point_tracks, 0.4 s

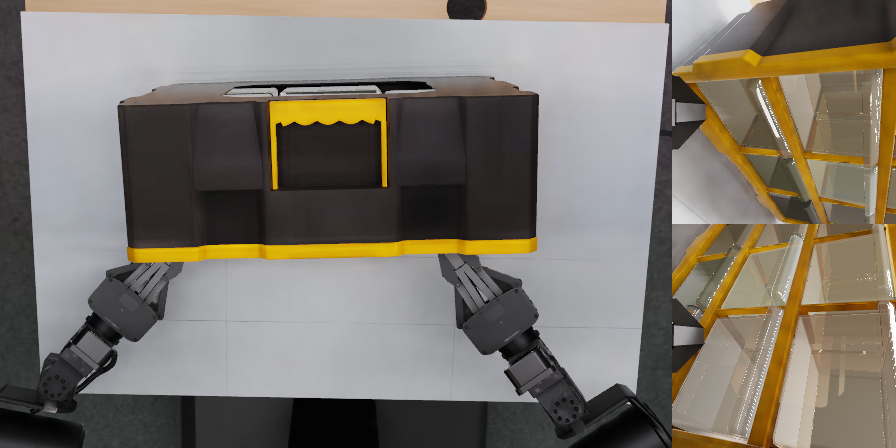R 128 29 1056, -59 -80 8, 79 -60 -14, 0. L -194 29 1139, 65 -75 13, 73 67 15, 0. Camera 1173, 0 21 -98
0: (512.5, 334.8, 1.047)
1: (441.2, 254.5, 1.058)
2: (455.3, 244.0, 1.055)
10: (110.6, 321.8, 1.124)
11: (183.9, 252.8, 1.141)
12: (171.5, 242.0, 1.138)

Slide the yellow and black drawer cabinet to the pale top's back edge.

0: (499.2, 304.5, 1.125)
1: (432.7, 230.1, 1.138)
2: (445.8, 220.3, 1.135)
10: (158.1, 301.5, 1.127)
11: (227.5, 229.9, 1.140)
12: (214.7, 219.6, 1.137)
